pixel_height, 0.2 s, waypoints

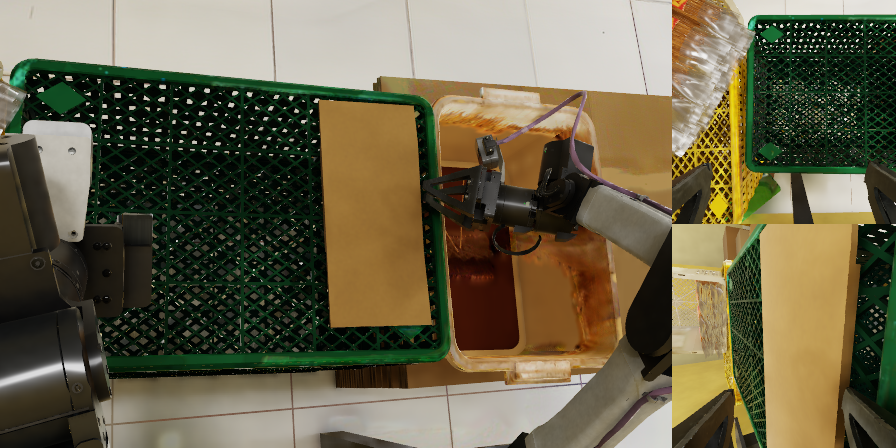R 387 817 264, -88 42 22, 43 90 3, 63. L -67 541 112, -3 88 47, 100 0 6, 90. Camera 862, 28 93 24, 96 -29 0

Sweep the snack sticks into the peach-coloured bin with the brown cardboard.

R453193078498497501516 L056236322
